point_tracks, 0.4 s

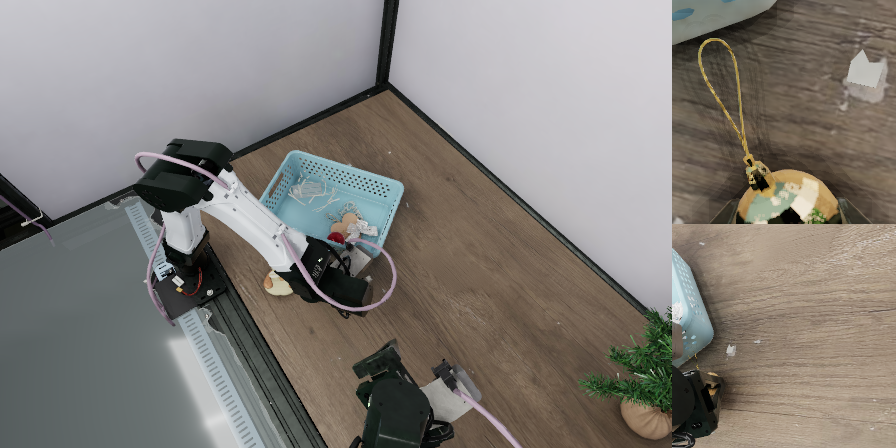R 106 211 566, 34 -28 90, 58 81 4, 94. L 21 135 881, 33 13 93, 75 56 -35, 29. Camera 832, 0 -54 -84
0: (392.3, 436.7, 0.458)
1: (387.0, 340.3, 0.564)
2: (433.2, 404.2, 0.568)
10: (326.2, 285.6, 0.769)
11: (353.8, 291.5, 0.873)
12: (337.1, 278.0, 0.890)

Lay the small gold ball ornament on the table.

0: (392.4, 436.7, 0.458)
1: (387.1, 340.2, 0.564)
2: (433.3, 404.1, 0.568)
10: (326.7, 284.3, 0.772)
11: (354.1, 287.3, 0.877)
12: (339.2, 275.7, 0.891)
